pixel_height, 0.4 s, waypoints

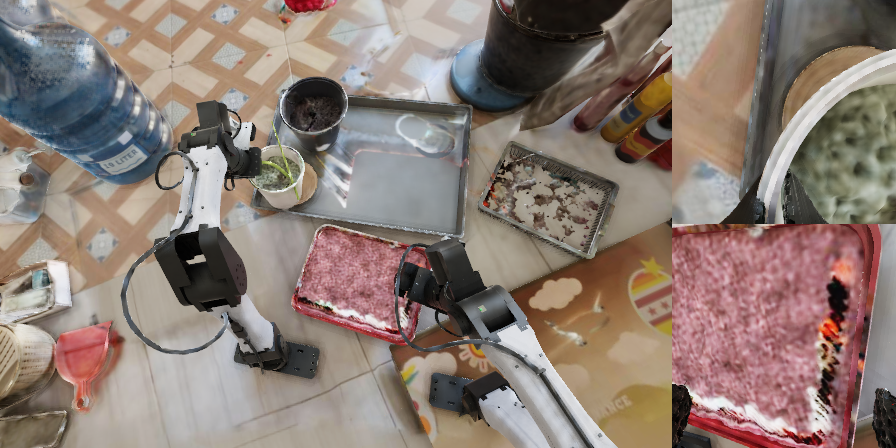R 106 756 130, -30 90 30, 88 39 -27, 90. L -275 763 429, 6 94 32, 100 -6 -3, 8. Camera 891, -8 94 34, 100 9 0

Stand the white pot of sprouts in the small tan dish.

R416285136500500500501 L256162139508501494492
